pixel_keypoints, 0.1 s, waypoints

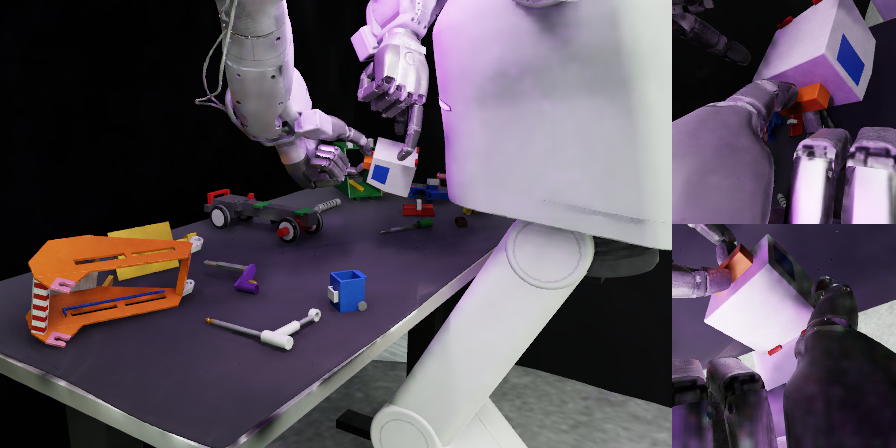R 92 -140 1023, -21 83 52, 11 -51 86, 89, tips -52 -44 202, -52 -148 200, -18 -75 99, 1 -78 91, 19 -87 80. L 52 -109 1045, 96 10 24, -22 82 52, 12, tips -39 85 193, -39 105 194, -17 75 101, 3 76 93, 21 82 84. Camera 338, 0 -97 -26

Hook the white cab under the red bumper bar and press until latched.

R576272500554397498557357502t500499500i501501500 L461389498530411496532396502t500500500
